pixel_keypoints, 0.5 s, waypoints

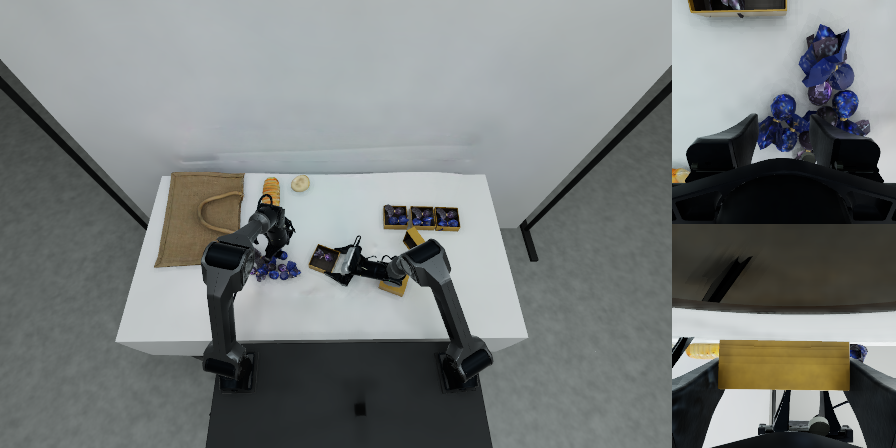R -9 130 1200, -86 -11 50, -36 82 -43, 85. L -184 83 1175, -1 49 87, -39 80 -45, 49. Camera 1141, 0 -48 -88

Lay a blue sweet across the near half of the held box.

R528567501503541501493577504 L442516516443551517450529513
